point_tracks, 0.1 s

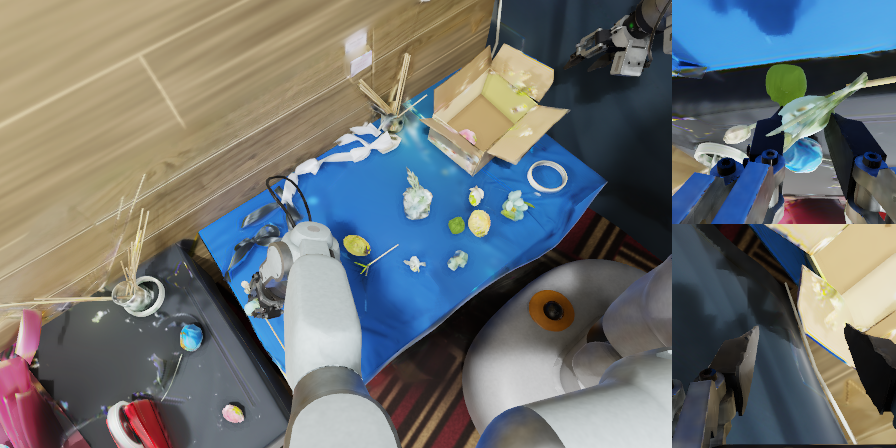R 534 -344 876, -13 11 98, -99 -5 -13, 54. L -176 177 834, -47 43 77, 31 90 -32, 23. Camera 897, -6 -44 -90
0: (625.4, 36.2, 0.758)
1: (594.3, 69.1, 0.881)
2: (563.7, 65.9, 0.872)
10: (271.4, 291.2, 0.742)
11: (254.2, 318.6, 0.828)
12: (249.2, 298.6, 0.841)

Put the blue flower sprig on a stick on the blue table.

0: (625.5, 36.2, 0.758)
1: (594.3, 69.1, 0.881)
2: (563.8, 65.9, 0.872)
10: (289.1, 287.6, 0.758)
11: (268.8, 308.7, 0.849)
12: (266.8, 299.6, 0.855)
